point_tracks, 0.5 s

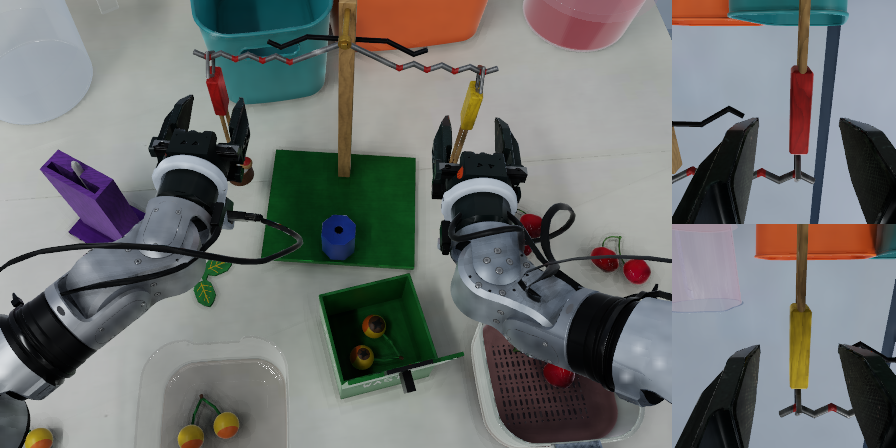R 132 -93 570, 8 -79 60, -100 -6 5, 44. L -118 -114 573, 9 -80 59, -100 -8 4, 46. Camera 682, 0 -45 -89
0: (481.7, 226.3, 0.498)
1: (506.5, 128.8, 0.569)
2: (439.1, 125.3, 0.572)
10: (185.0, 203.0, 0.503)
11: (180.8, 103.8, 0.575)
12: (247.8, 108.4, 0.572)

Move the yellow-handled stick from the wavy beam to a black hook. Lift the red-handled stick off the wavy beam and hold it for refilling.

0: (481.3, 207.8, 0.504)
1: (505.5, 112.8, 0.574)
2: (438.5, 109.6, 0.577)
10: (187.1, 186.5, 0.513)
11: (182.7, 91.8, 0.586)
12: (248.3, 96.8, 0.584)
